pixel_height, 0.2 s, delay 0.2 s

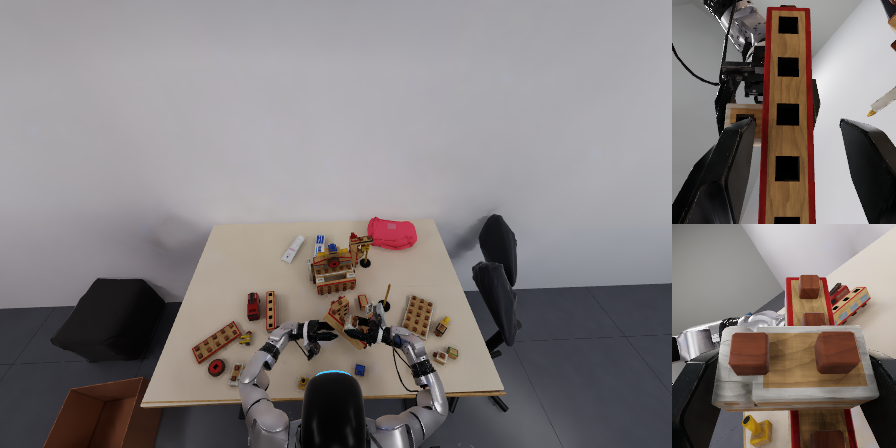R 47 827 354, -97 -5 23, 17 55 82, 63. L 5 877 356, 98 -16 -7, 15 57 81, 47. Camera 1004, 0 72 70, 100 -1 0

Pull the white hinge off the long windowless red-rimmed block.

R349325177500500500459 L337331133501501498501
